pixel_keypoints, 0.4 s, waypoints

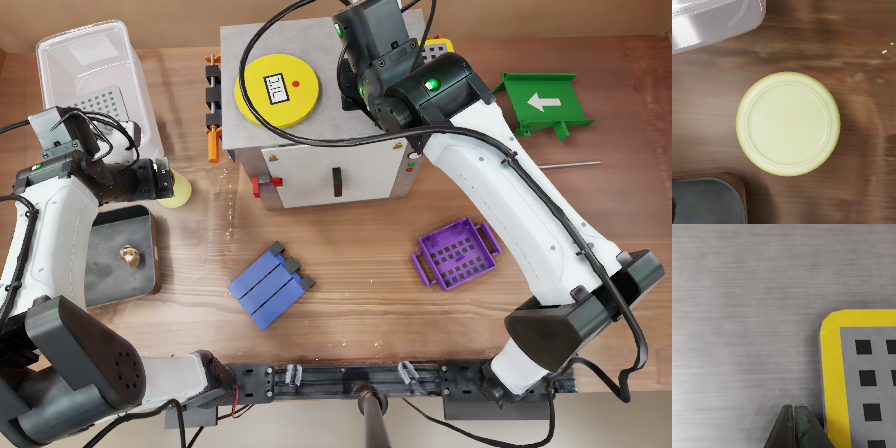R 51 -226 580, -6 -49 87, 99 -10 1, 0. L -348 -78 709, -5 -12 99, 99 -12 3, 92. Camera 783, -1 -30 -96

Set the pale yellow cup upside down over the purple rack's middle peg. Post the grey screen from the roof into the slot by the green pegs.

R581278399538255406551256415 L276438500343431501279441500
